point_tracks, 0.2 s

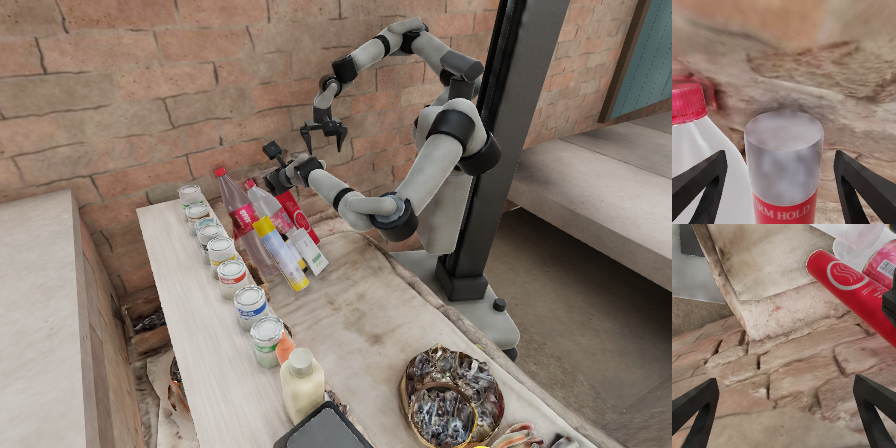R -35 -230 1096, 5 86 50, -96 18 -21, 87. L -187 -139 1104, -51 -2 86, 72 -55 42, 67. Camera 770, 0 -83 -56
0: (322.2, 111.0, 1.036)
1: (341.3, 148.1, 1.107)
2: (308.0, 152.6, 1.085)
10: (292.0, 176.0, 1.001)
11: (287.2, 172.9, 1.122)
12: (265.3, 186.7, 1.085)

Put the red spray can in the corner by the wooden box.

0: (322.2, 111.0, 1.036)
1: (341.5, 148.1, 1.108)
2: (307.8, 152.7, 1.085)
10: (289.8, 176.5, 1.018)
11: (285.4, 173.1, 1.139)
12: (263.6, 186.9, 1.102)
